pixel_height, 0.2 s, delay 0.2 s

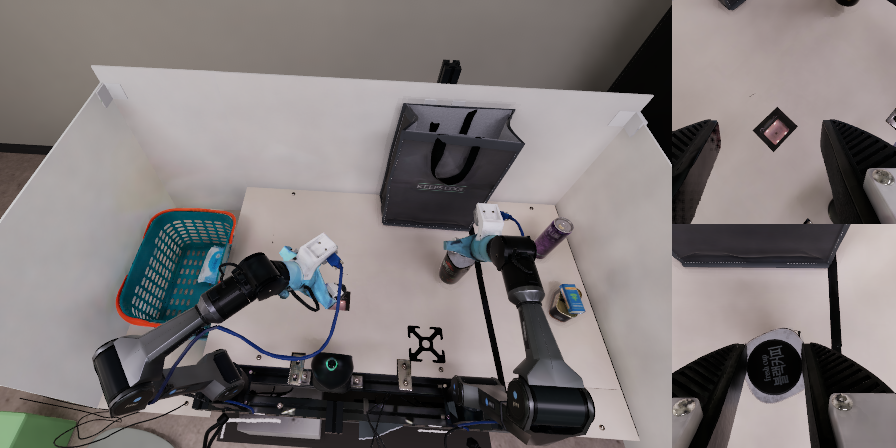R 351 762 457, 3 84 54, 100 0 -6, 38. L -3 735 357, 48 79 39, 63 0 -78, 69. Camera 1113, 2 83 56, 100 -2 0

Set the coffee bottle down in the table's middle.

R426257348500459500462 L328276378500500500500
